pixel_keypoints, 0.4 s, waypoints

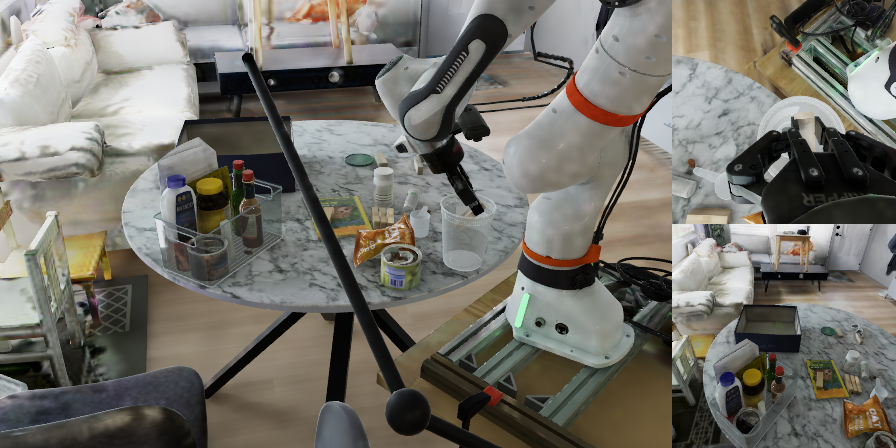R 288 -37 1319, 56 73 39, 0 48 -88, 27. Camera 751, -1 -87 -49

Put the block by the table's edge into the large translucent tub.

R608420511637478506639490516
